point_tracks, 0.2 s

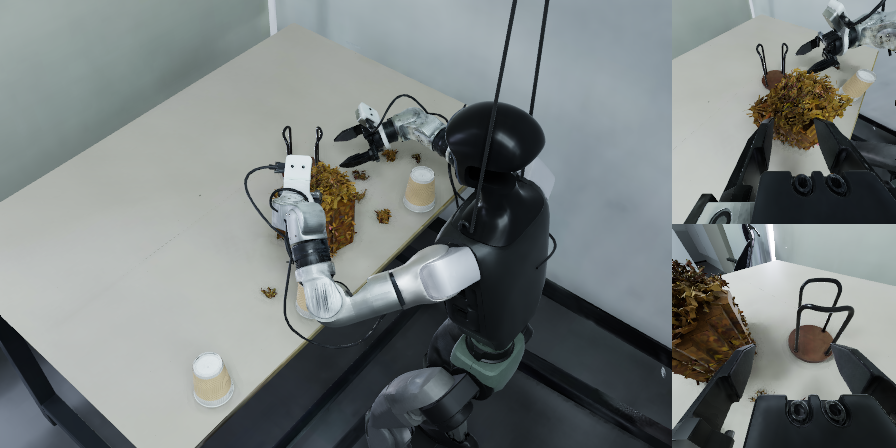R 14 -160 1576, -92 34 18, -13 -70 70, 82. L -58 -59 1368, 11 -23 97, 99 8 -9, 44. Camera 1145, 0 -68 -73
0: (392.4, 132.6, 1.555)
1: (345.3, 167.1, 1.541)
2: (339.0, 138.1, 1.612)
10: (295.8, 206.3, 1.252)
11: (322.2, 194.7, 1.365)
12: (289.5, 192.3, 1.371)

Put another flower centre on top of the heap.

0: (392.5, 132.6, 1.555)
1: (345.4, 167.2, 1.541)
2: (339.1, 138.2, 1.612)
10: (283.2, 219.2, 1.244)
11: (311.1, 206.5, 1.357)
12: (277.5, 203.9, 1.363)
